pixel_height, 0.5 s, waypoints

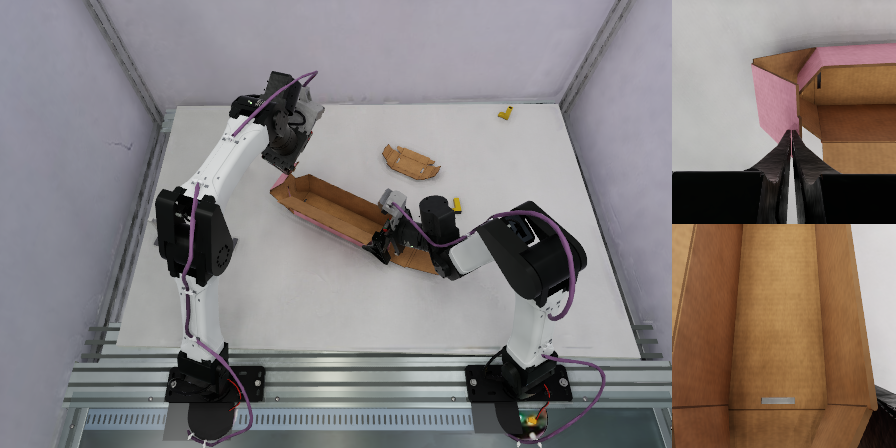R 54 924 505, -82 34 46, 48 -1 88, 78. L -139 803 611, 14 91 39, 85 9 -52, 0. Camera 946, -3 87 50, 100 4 0

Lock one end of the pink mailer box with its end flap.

R373233023500499501494 L288184075494492510500
